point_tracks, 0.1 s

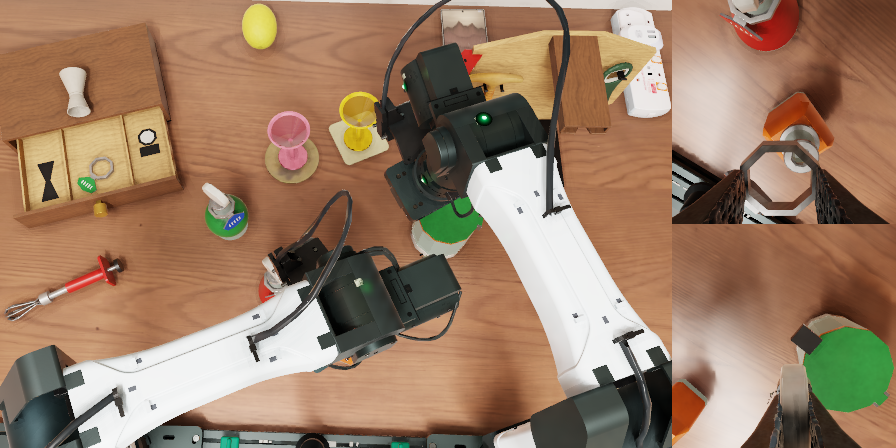R 103 -43 730, -11 14 98, 87 -46 16, 11. L -7 120 704, -12 17 98, 83 -52 19, 36. Camera 869, 0 -32 -95
0: (446.3, 167.7, 0.612)
1: (407.6, 195.5, 0.728)
2: (428.2, 184.4, 0.733)
10: (343.1, 322.7, 0.587)
11: (349.3, 310.3, 0.709)
12: (310.7, 335.6, 0.699)

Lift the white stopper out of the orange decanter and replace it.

0: (446.2, 167.8, 0.611)
1: (411.1, 193.4, 0.728)
2: (424.6, 186.2, 0.731)
10: (359.2, 328.3, 0.598)
11: (350.7, 321.4, 0.717)
12: (337.2, 330.2, 0.714)
